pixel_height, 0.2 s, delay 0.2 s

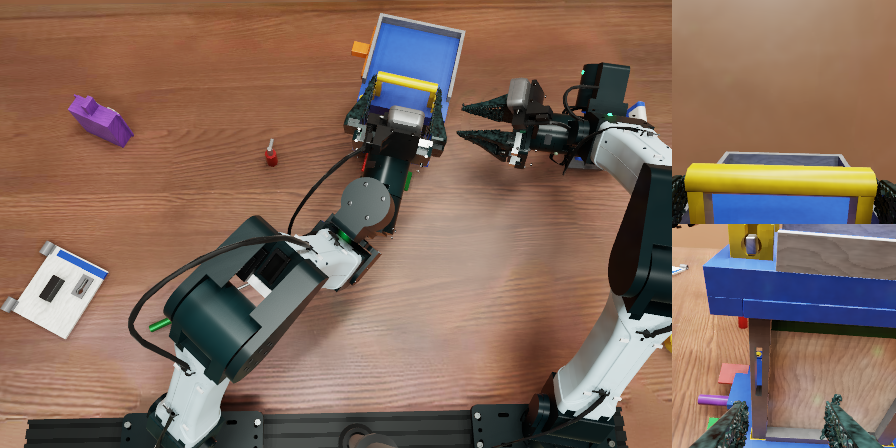R 201 755 421, -95 18 25, 24 -10 97, 33. L 92 656 414, 24 -26 94, 97 0 -25, 80. Camera 899, 0 95 33, 100 0 0

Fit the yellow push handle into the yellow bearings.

R455128145490500504501 L406092238498500502498
